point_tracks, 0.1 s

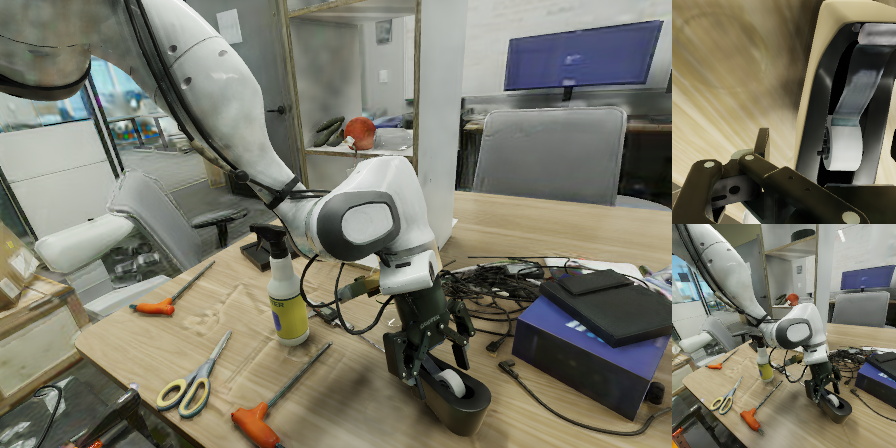R 160 239 497, 27 96 7, 86 -27 43, 85. Camera 486, -8 -91 -42
0: (422.4, 307.7, 0.489)
1: (416.0, 400.4, 0.474)
2: (466.7, 367.2, 0.519)

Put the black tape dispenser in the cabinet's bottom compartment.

0: (425.2, 313.0, 0.496)
1: (417.2, 403.2, 0.485)
2: (466.7, 370.5, 0.530)
